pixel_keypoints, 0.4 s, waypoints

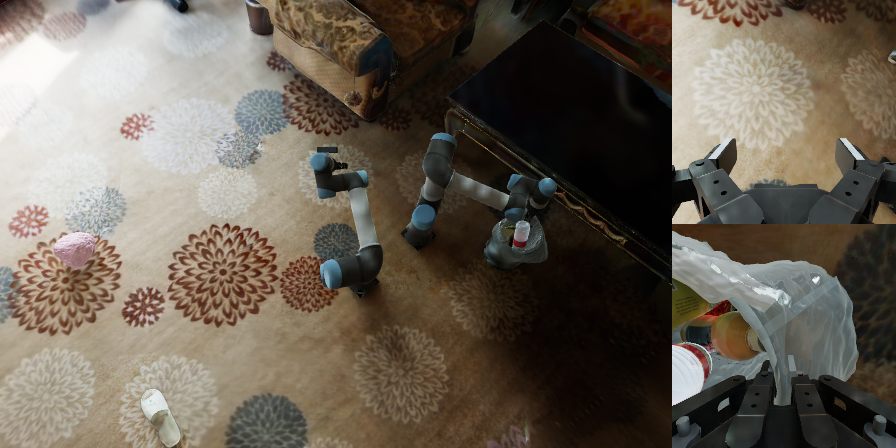R 932 -25 2322, 3 48 88, 49 -77 41, 8. L -7 -272 2280, 23 -3 97, 97 2 -23, 85. Camera 2345, 0 -46 -89

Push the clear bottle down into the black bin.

R716504487705523489706519487 L492412500510415499487416501
